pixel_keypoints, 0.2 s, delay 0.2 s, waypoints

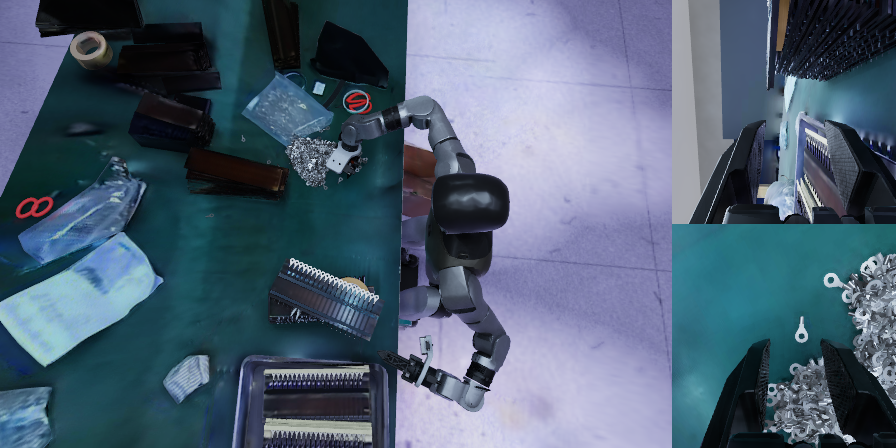R 23 -152 1260, -17 61 78, -85 -49 20, 32. L 114 312 1028, -89 -39 23, 13 26 96, 38. Camera 1208, -1 -30 -95

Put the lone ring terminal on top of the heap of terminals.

R515380513513428514501418512 L596701505549669498552667491
